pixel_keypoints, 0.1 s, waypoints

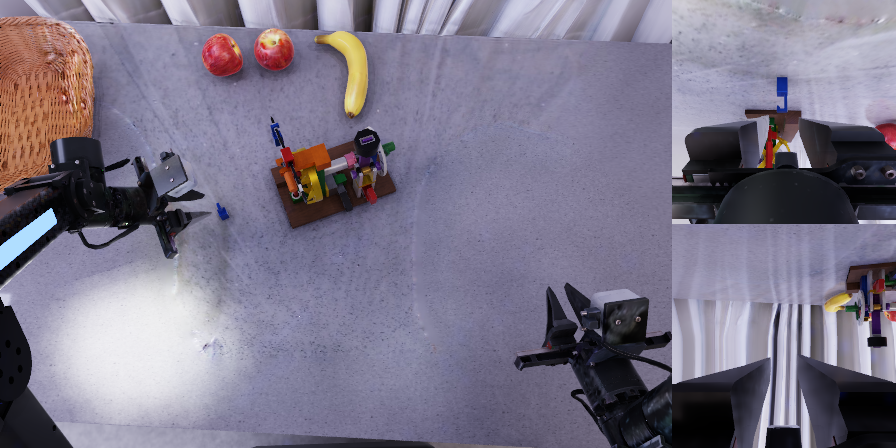R 280 89 580, -12 -71 69, -99 13 -4, 21. L -220 -29 750, 65 -5 76, -42 -86 30, 32. Camera 766, 0 -34 -94

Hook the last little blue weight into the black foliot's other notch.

R772743500737603499709608500 L291477501359453502371497500
